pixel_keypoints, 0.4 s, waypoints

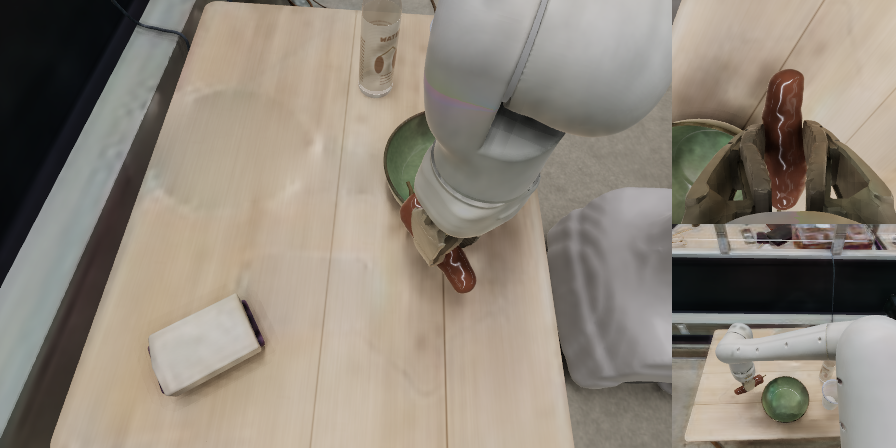R 120 24 478, -1 47 88, -88 41 -22, 30. Camera 554, 0 -46 -89

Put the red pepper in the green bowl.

R660293666634394624622403639
